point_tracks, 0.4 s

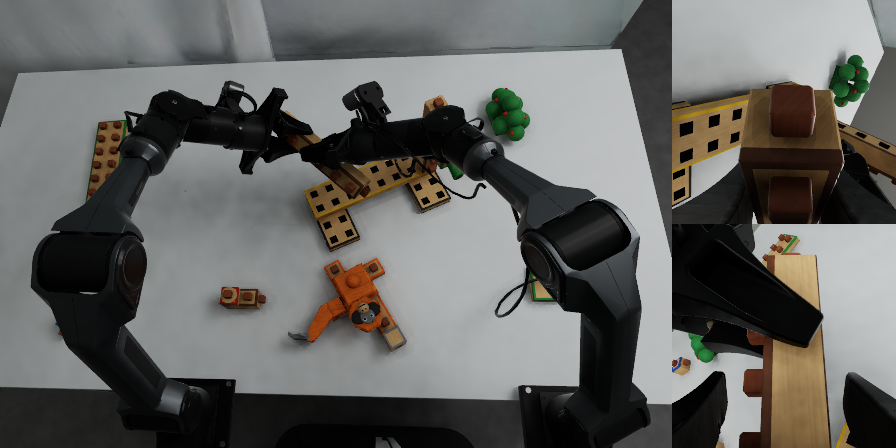R -28 -127 802, -86 1 51, 47 -36 81, 64. L -64 -148 816, 80 -2 60, 44 -65 -61, 31. Camera 869, -8 -37 -93
0: (384.5, 141.0, 0.741)
1: (305.9, 154.4, 0.768)
2: (331.0, 142.8, 0.836)
10: (232.8, 130.3, 0.744)
11: (304.3, 125.3, 0.801)
12: (292.4, 148.3, 0.832)

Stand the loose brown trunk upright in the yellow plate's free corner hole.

0: (375.9, 142.6, 0.748)
1: (298.0, 155.5, 0.774)
2: (323.5, 143.4, 0.843)
10: (232.7, 130.5, 0.744)
11: (300.5, 132.5, 0.810)
12: (295.9, 141.5, 0.823)
